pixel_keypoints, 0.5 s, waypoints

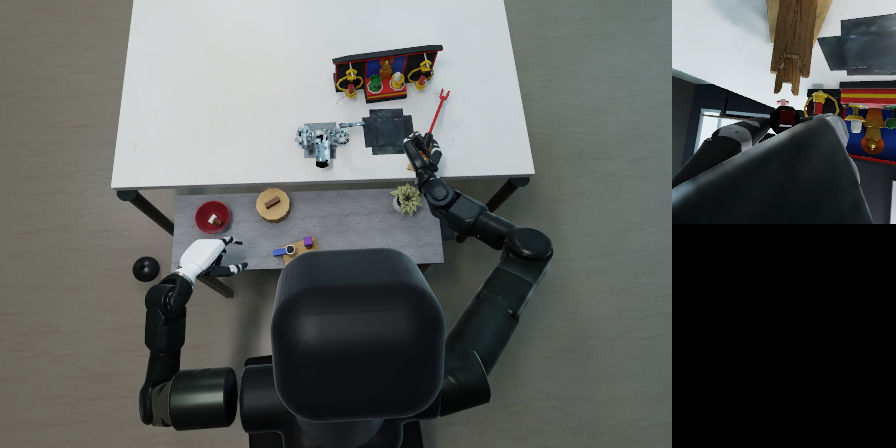R 244 -225 1214, 35 -62 70, -94 -28 22, 20, tips -32 64 206, -24 102 200, -28 70 135, -50 80 129, -71 91 124. L -236 73 1147, 71 -6 70, -26 -95 18, 47, tips 10 49 215, 5 114 210, 19 64 148, 41 72 143, 64 83 142. Camera 1188, 0 -30 -95

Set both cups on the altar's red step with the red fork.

R579414515593380516585378512t500500500i500500500 L364552500404522501410564500t500501500i500500500
